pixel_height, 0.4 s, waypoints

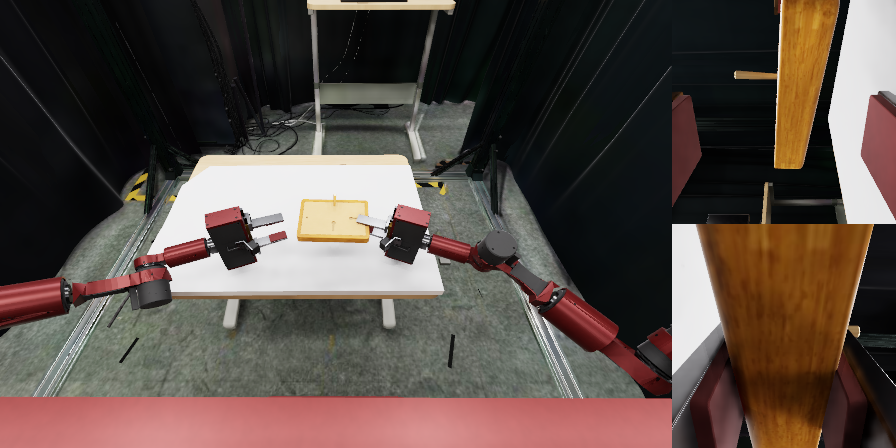R 66 533 479, -94 -2 35, 0 -100 -7, 21. L -134 525 459, 94 -1 35, 1 100 1, 57. Base. Head 0 48. Camera 648, 0 74 67, 100 0 0

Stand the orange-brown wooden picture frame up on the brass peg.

R362223118500500500496 L280229119509503500501
